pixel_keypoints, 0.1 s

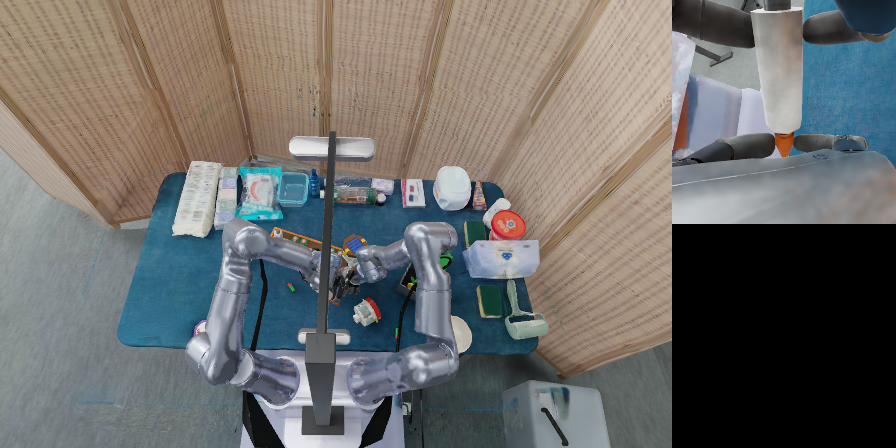R -5 238 1249, -55 81 18, -12 -29 95, 15, tips -10 102 112, -23 124 133, -28 82 85, -45 82 78, -63 85 72. L -65 185 1222, -6 88 47, 1 -47 89, 25, tips -5 93 118, 14 121 146, 16 84 79, 34 89 74, 51 88 66. Camera 1331, 3 -52 -85

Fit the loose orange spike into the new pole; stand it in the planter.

R519569500499620493497609506t500500500l500500500 L480541500479588491478594509t500500500i500500500
